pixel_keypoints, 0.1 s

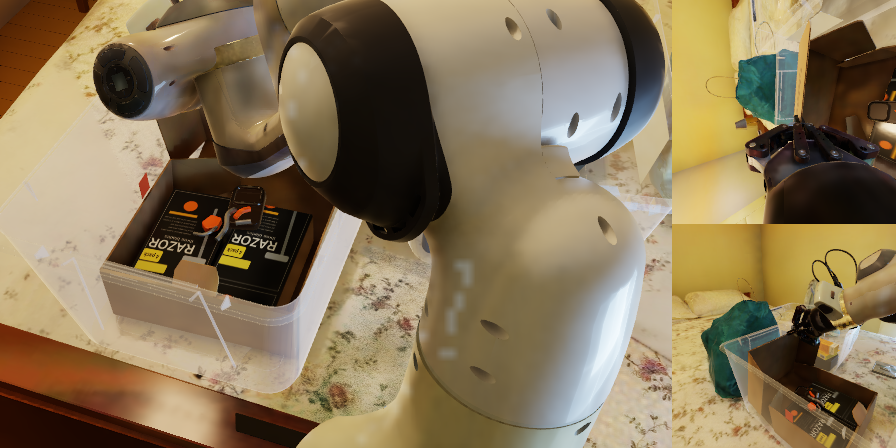R -123 -224 1026, 22 -27 94, -13 94 30, 2. Camera 936, 0 -66 -75

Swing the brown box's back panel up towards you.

R361263438398239444397260444
